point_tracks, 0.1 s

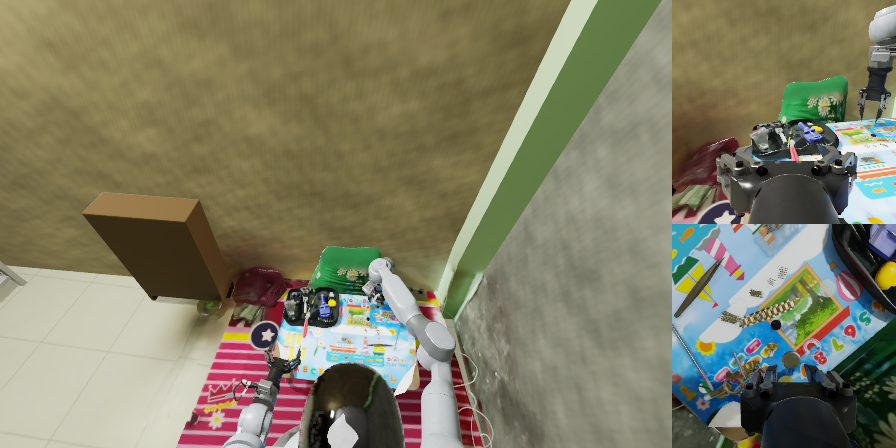R 179 381 1381, 0 66 75, -69 -54 48, 41. L -187 467 1148, 20 -47 86, 97 19 -12, 97. Camera 1274, 3 -70 -71
0: (376.4, 292.3, 1.291)
1: (378.8, 309.0, 1.366)
2: (369.1, 300.4, 1.396)
10: (277.2, 370.4, 1.045)
11: (302.8, 346.4, 1.141)
12: (274.4, 339.3, 1.155)

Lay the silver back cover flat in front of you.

0: (375.3, 291.8, 1.295)
1: (378.1, 308.5, 1.370)
2: (368.4, 300.3, 1.399)
